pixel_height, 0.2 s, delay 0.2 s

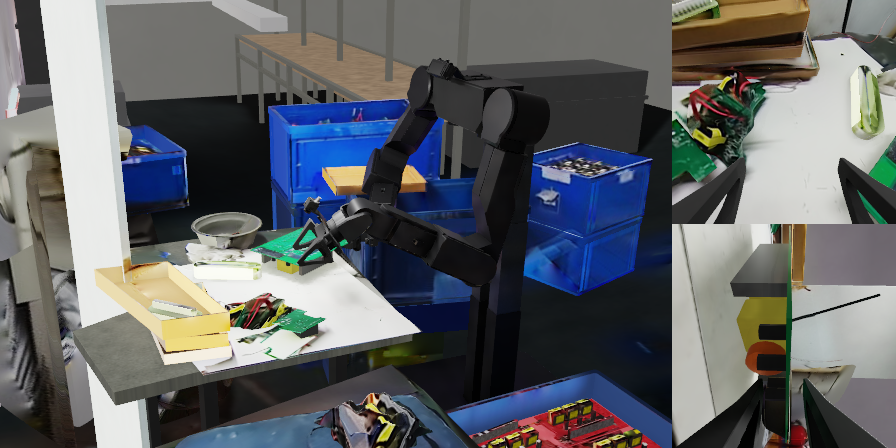R -25 741 1919, -84 3 -54, -2 -100 -3, 31. L -83 670 1633, -84 54 -9, -19 -12 97, 75. Camera 793, 0 34 94, 100 0 0

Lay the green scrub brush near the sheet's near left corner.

R330236055499499499501 L283250121504510488501
